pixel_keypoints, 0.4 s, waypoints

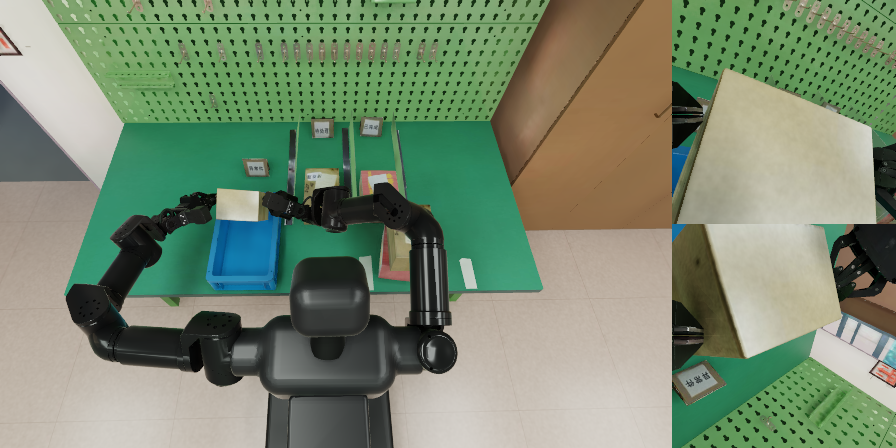R -232 -83 1272, -72 -25 64, 34 -94 1, 0. L -410 -93 1266, 49 -44 75, 24 90 37, 0. Camera 1337, 1 -50 -86

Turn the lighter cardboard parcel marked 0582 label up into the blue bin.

R448490540425483537427471536 L357498545383477541381470540
